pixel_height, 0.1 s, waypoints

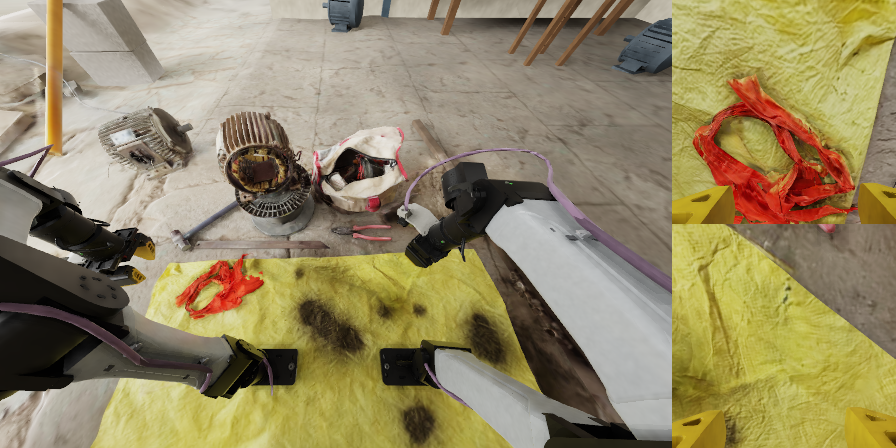R 212 435 195, -7 98 16, 76 -5 65, 49. L -462 439 149, 3 100 -9, -17 9 98, 49. Camera 582, 0 85 52, 100 0 0

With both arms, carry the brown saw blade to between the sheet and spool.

done
